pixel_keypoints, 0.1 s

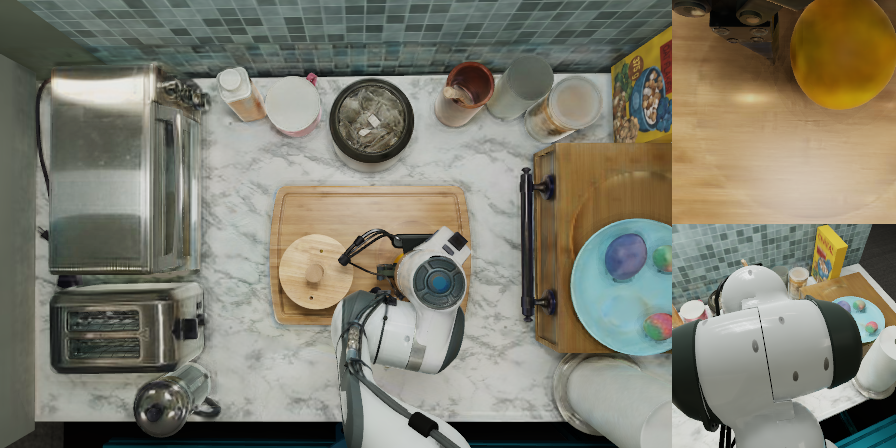R 149 95 1002, 4 4 100, -100 1 4, 71. Camera 1051, -4 -4 -100

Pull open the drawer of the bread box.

R581576443597569449549570451
